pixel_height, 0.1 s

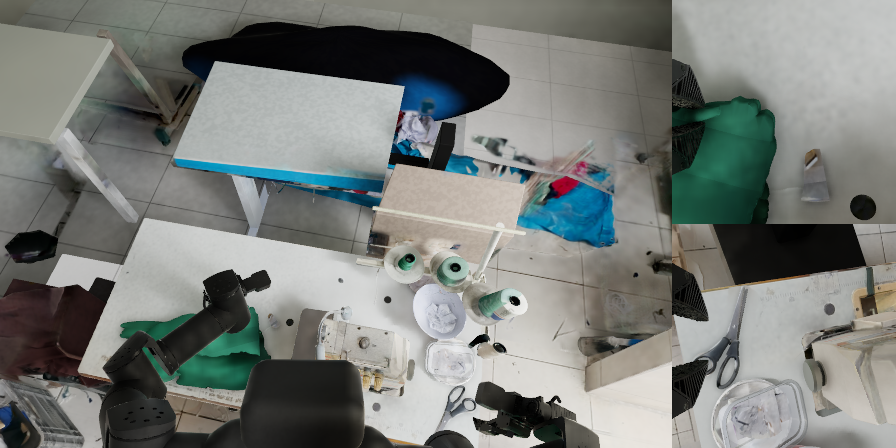R 356 1187 93, -28 95 12, 38 0 92, 36. L -318 1346 381, -11 99 1, 46 6 -89, 12. Camera 1401, 0 89 46, 100 0 0

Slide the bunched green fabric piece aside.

R479411214500500500499 L234314051500499499488
